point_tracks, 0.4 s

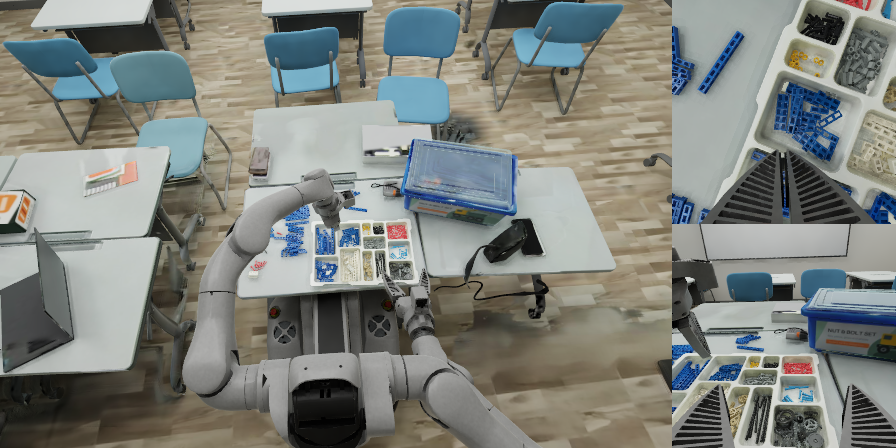R 219 158 1205, -6 -59 80, 100 -6 4, 119. L 1 15 1410, 16 39 91, 39 82 -42, 3. Camera 1271, -3 -53 -85
0: (412.4, 301.2, 1.109)
1: (382.5, 274.4, 1.202)
2: (425.1, 271.6, 1.207)
10: (331.0, 214.7, 1.301)
11: (337.5, 230.4, 1.405)
12: (335.1, 225.3, 1.415)

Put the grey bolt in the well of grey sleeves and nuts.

10: (347.3, 219.8, 1.290)
11: (354.1, 234.7, 1.394)
12: (351.8, 229.9, 1.403)
